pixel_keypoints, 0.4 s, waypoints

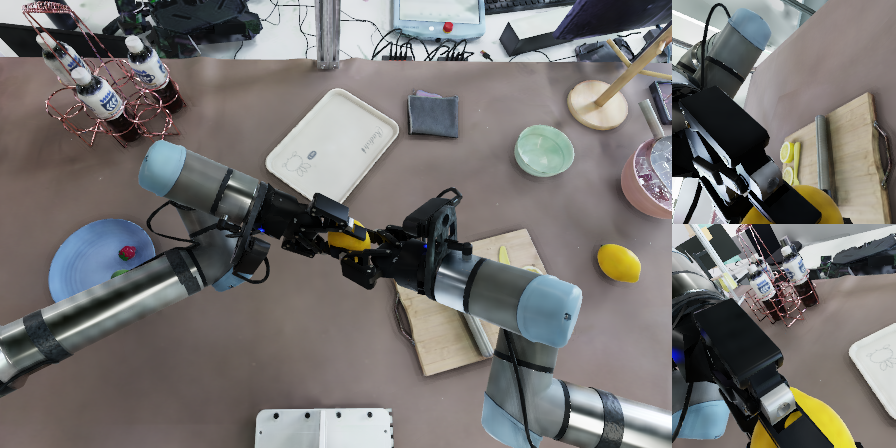R 20 29 609, -74 -23 63, 66 -41 63, 64. L 25 33 607, 89 36 29, -44 47 76, 69. Camera 816, 1 -35 -94

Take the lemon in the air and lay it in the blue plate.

R575558498490549485532505510 L448490500508539476523520527
